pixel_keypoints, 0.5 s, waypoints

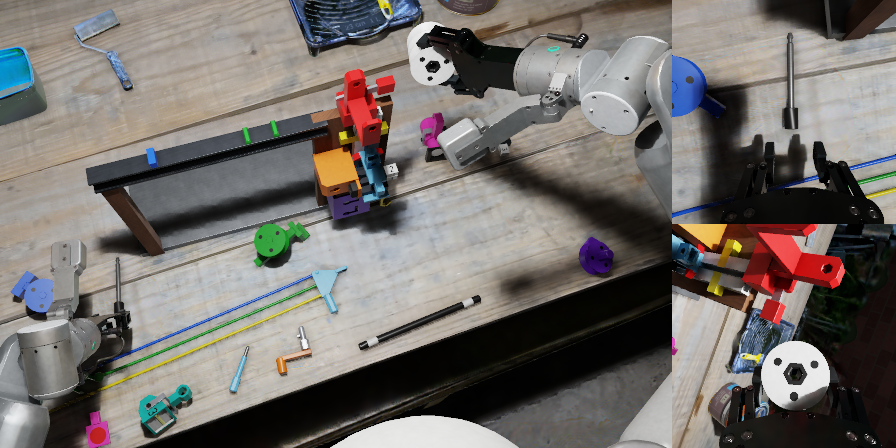R 132 -209 797, -62 -28 73, -48 -60 -64, 56. L -372 154 1020, -8 -4 100, 98 -16 7, 35. Camera 1067, 0 -39 -92

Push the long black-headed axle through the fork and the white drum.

R654262440580258429565232457 L250665499292635499255645499
